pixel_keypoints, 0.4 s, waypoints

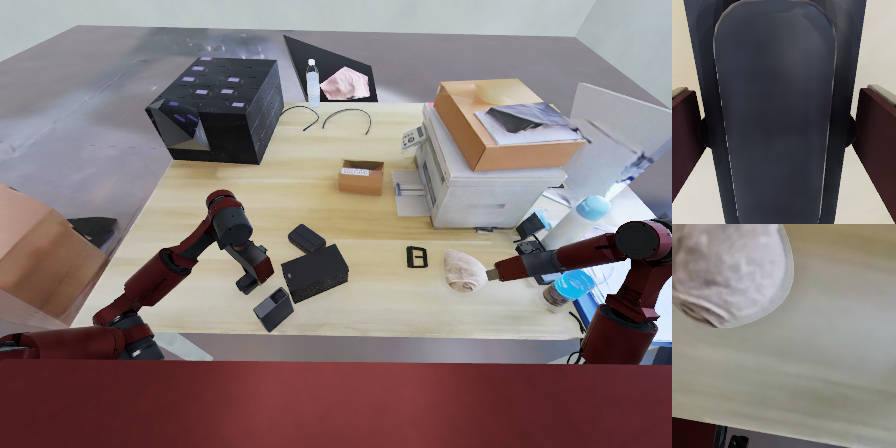R 423 117 663, -5 33 94, 99 -13 10, 92. L -229 141 768, 0 63 77, 75 51 -42, 56. Base. Head 0 51. Camera 731, 0 -63 -78

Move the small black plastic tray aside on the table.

R712557500653577501693566500 L391495580408537582401528559
